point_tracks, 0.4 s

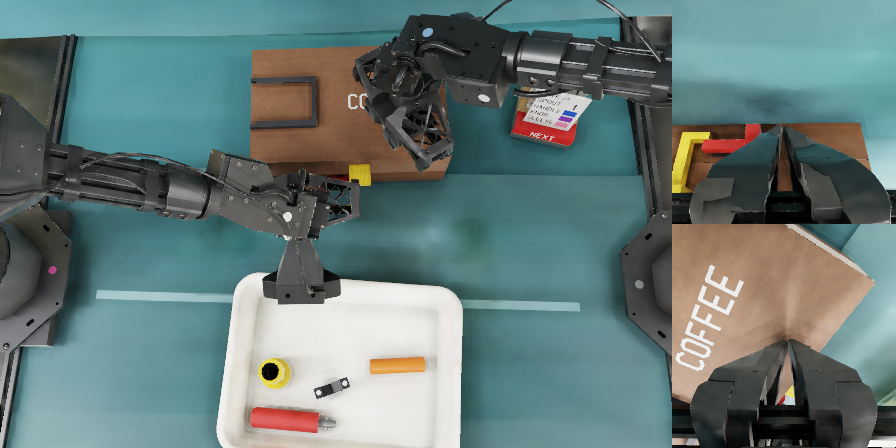R 79 -112 766, 1 28 96, 52 82 -25, 0. L -44 -42 817, 1 -14 99, -100 3 1, 0. Camera 792, -2 -30 -95
0: (405.8, 91.6, 0.651)
1: (392.4, 131.5, 0.769)
2: (400.7, 143.5, 0.764)
10: (298.7, 203.2, 0.698)
11: (297.4, 194.1, 0.817)
12: (311.8, 193.7, 0.817)

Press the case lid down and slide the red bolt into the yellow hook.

0: (405.0, 93.9, 0.655)
1: (392.8, 133.6, 0.773)
2: (401.2, 145.5, 0.768)
10: (308.5, 201.7, 0.694)
11: (306.3, 192.9, 0.813)
12: (320.8, 192.5, 0.813)
